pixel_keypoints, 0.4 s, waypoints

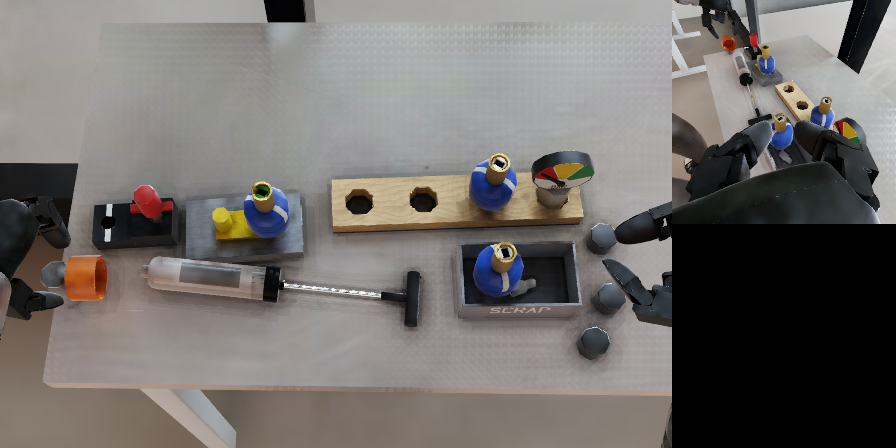R 241 24 720, -80 -20 57, 44 -83 33, 20, tips -11 69 128, -11 97 125, -47 42 59. L -282 44 853, 31 37 88, -1 -92 39, 48, tips 10 55 126, 10 112 133, 45 42 56. Camera 865, -3 -39 -92

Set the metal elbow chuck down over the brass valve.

R896593500772576499790509501i500499500m500500500 L144504502224517503216621501t500501500i500499500m500500500
